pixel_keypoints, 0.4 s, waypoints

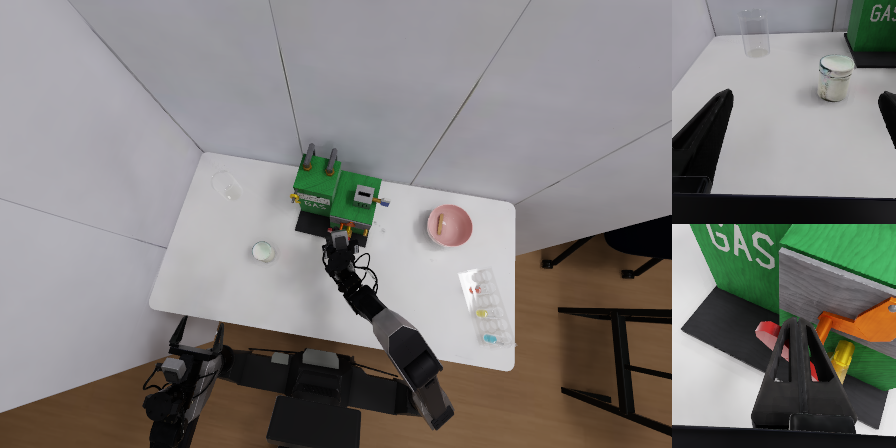R 1 21 855, -16 -75 64, 98 -17 5, 0. L -359 269 742, 18 -94 28, 98 18 -3, 98. Camera 952, 0 -27 -96

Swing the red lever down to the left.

R496559544487513542494511542
